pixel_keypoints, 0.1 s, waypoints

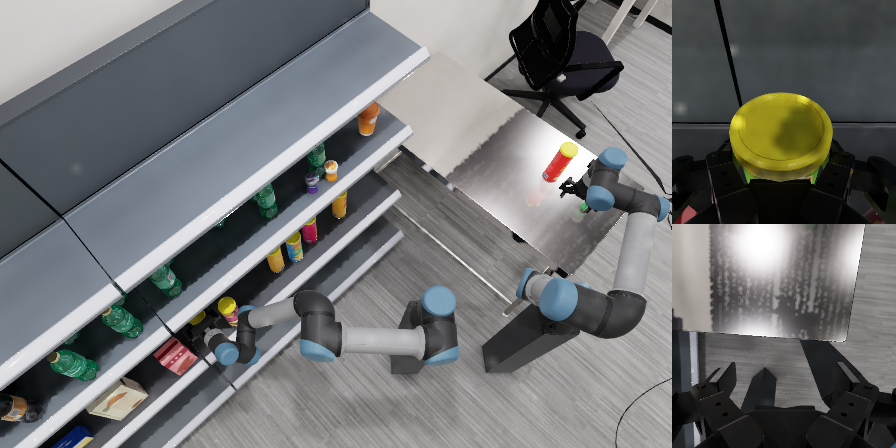R 858 -75 1729, 2 45 89, 75 58 -31, 85. L -561 380 1942, -60 -33 73, 72 -62 31, 64. Camera 2080, 0 -46 -89

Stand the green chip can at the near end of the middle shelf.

L374661500373627501352653498
